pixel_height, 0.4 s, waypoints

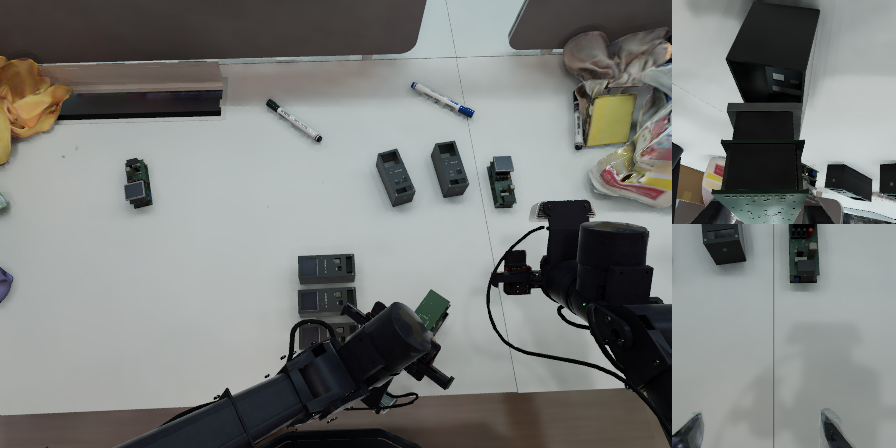R 292 615 194, -2 82 57, 100 0 4, 56. L 122 653 99, 54 76 35, -74 24 62, 34. Camera 756, 1 93 38, 100 -1 0

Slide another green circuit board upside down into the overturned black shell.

R531259142500500500501 L417330100500499500466
